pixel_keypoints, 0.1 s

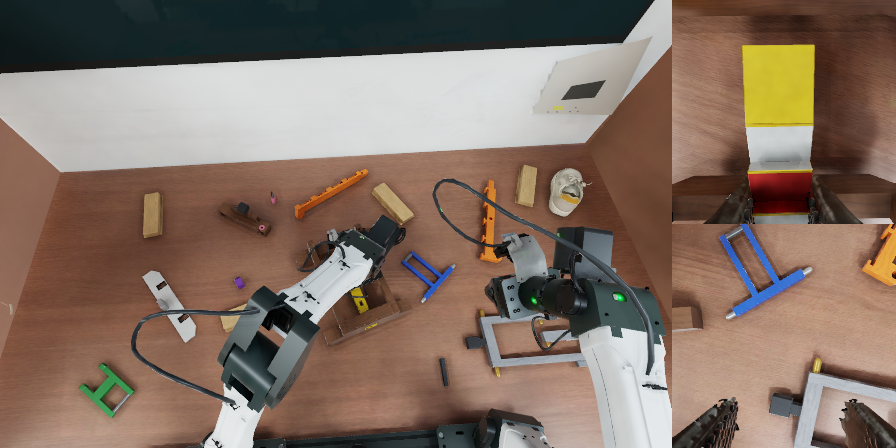R 312 119 668, -11 8 99, 97 -22 12, 48. L 35 124 858, -9 27 96, 93 -33 18, 22. Camera 865, -1 -48 -88

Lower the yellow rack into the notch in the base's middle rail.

R710606500 L522567505518577502510581506
